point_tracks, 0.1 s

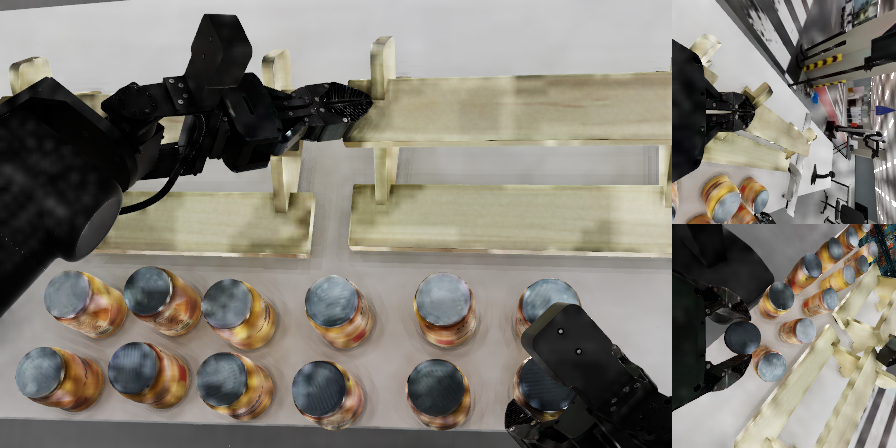R 210 161 759, -16 -2 99, 74 -67 11, 64. L 22 -124 810, 85 -18 49, 40 82 -40, 0. Camera 853, -19 -35 -92
0: (607.4, 418.0, 0.640)
1: (515.8, 414.6, 0.754)
2: (575.5, 356.3, 0.763)
10: (254.7, 120.5, 0.751)
11: (360.2, 115.2, 0.806)
12: (352.4, 100.9, 0.814)

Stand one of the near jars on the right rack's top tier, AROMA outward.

0: (609.2, 417.9, 0.630)
1: (520.5, 410.4, 0.744)
2: (572.1, 360.1, 0.752)
10: (254.0, 129.6, 0.759)
11: (357.8, 125.3, 0.816)
12: (350.0, 111.2, 0.824)
